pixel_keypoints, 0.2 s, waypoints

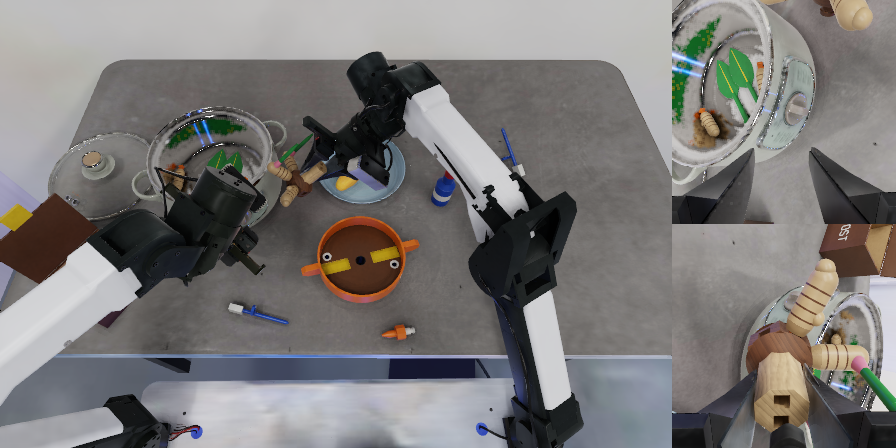R -41 -89 685, -71 44 56, -71 -40 -58, 26. L -171 -7 614, -7 -20 98, 68 71 19, 35. Camera 739, 0 -47 -88

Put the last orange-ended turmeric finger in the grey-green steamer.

R528364500481427489472418511 L395521510423506508399461500
